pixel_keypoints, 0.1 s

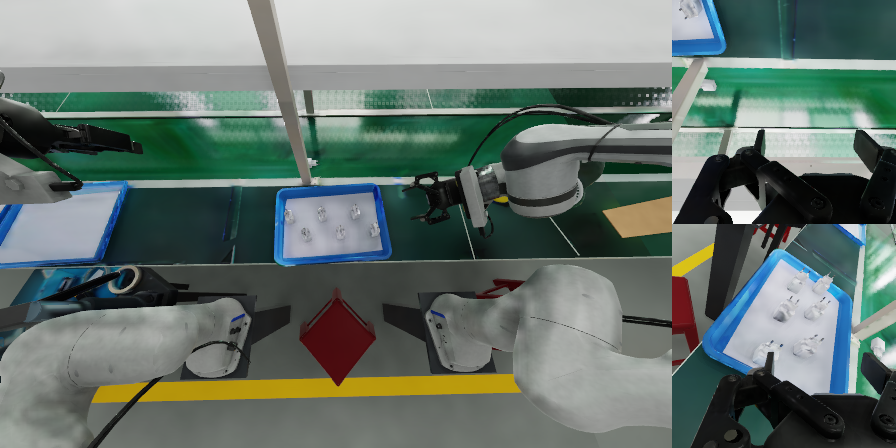R 220 -59 588, -83 23 51, -34 -93 -12, 88. L -440 -150 381, -1 -17 99, -100 2 -1, 88. Camera 723, 0 -36 -93

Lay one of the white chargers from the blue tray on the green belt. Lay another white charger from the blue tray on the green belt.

R601473591567512554560467614
